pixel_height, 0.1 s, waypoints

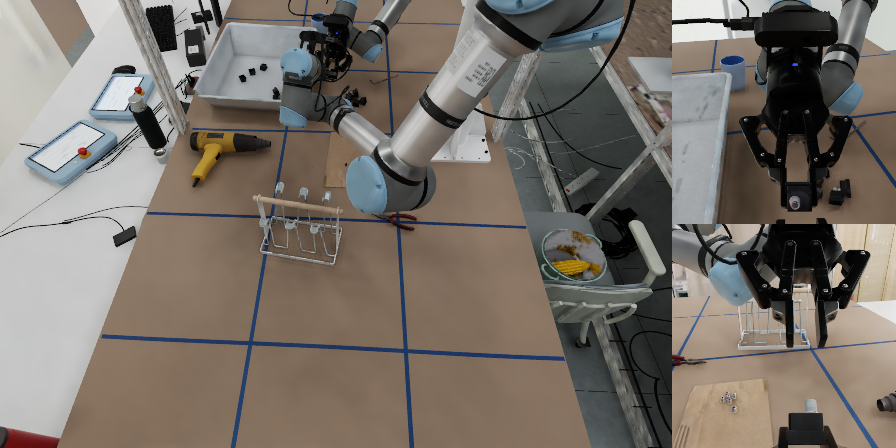R -24 813 1192, -22 38 -90, -97 0 23, 26. L -44 756 1126, 19 61 77, 97 0 -24, 24. Camera 1000, 0 82 57, 100 0 0

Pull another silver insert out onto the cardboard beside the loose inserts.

R329076187500500500474 L322073244499499500499
